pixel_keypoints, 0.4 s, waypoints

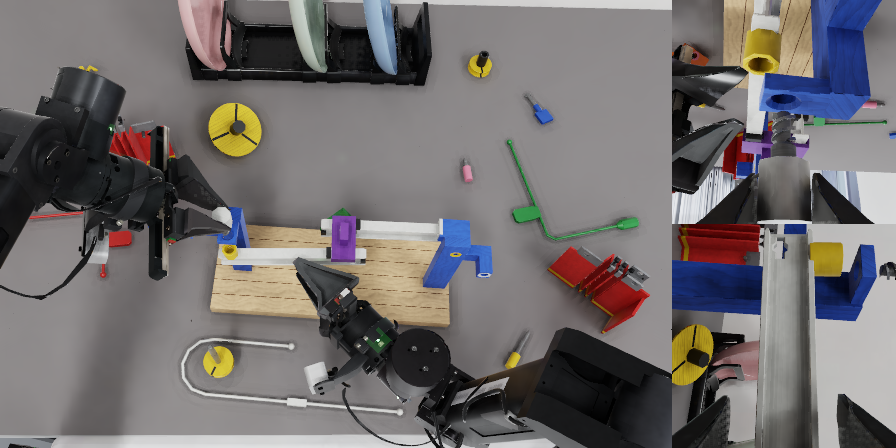R -38 58 751, -69 -66 30, -1 -41 -91, 44. L -129 -7 679, 66 24 71, -12 -90 42, 20. Camera 853, 4 -42 -91

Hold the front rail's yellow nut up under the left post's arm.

R524654507458566508454537503 L288445500385479494386503506
